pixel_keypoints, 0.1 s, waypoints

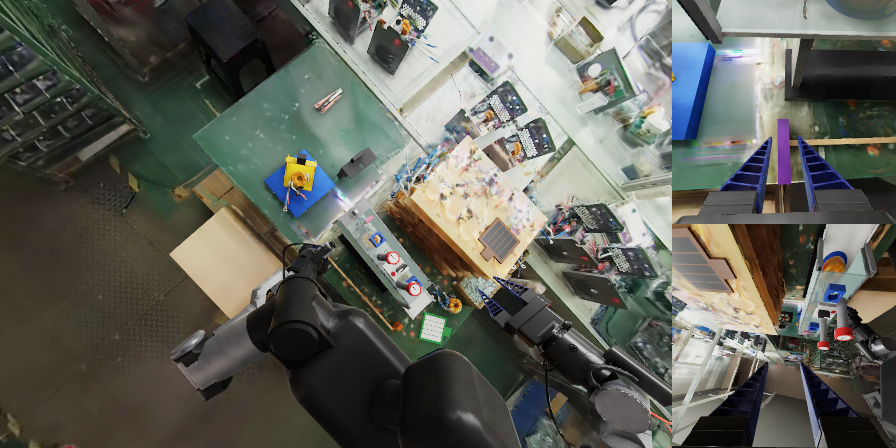R 384 156 671, -46 -55 70, -78 63 -1, 48. L -48 100 1012, 38 -34 86, 66 75 1, 39. Camera 1058, 16 -10 -98

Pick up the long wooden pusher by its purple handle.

R698650500661580500642603500 L474560509495548509482528509
